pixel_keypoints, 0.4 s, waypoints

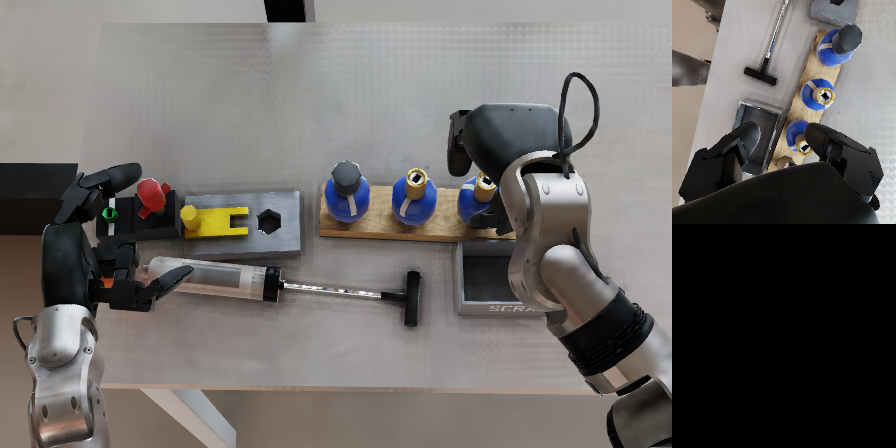R 124 -30 783, -23 44 87, -28 -88 38, 42, tips -13 57 130, -14 107 127, -47 42 59. L -164 -6 778, 87 -46 18, -49 -80 35, 96, tips 17 29 123, 16 142 132, 45 42 56. Camera 865, -3 -39 -92

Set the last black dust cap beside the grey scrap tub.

R538283549527443540492362540t500498500i500501500 L201581500
